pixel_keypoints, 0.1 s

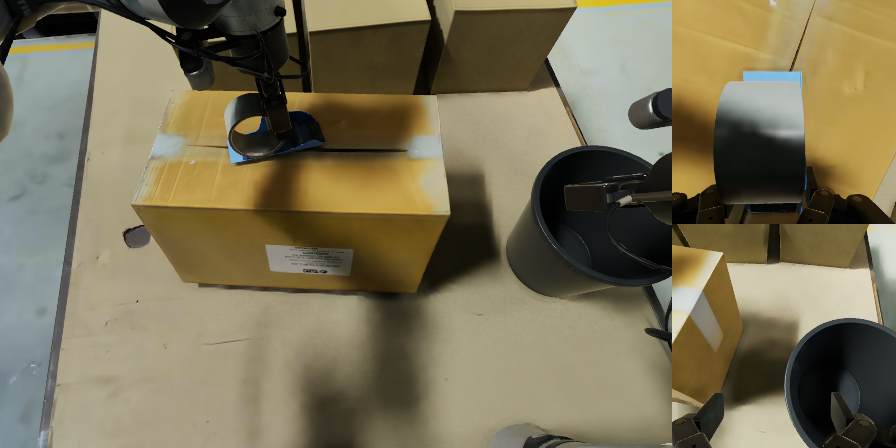R 335 -45 526, -4 -9 100, 99 -16 3, 89. L -88 -160 647, 8 51 86, -26 -82 51, 58. Camera 864, 0 -41 -91

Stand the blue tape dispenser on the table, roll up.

L426246495442334479447358511
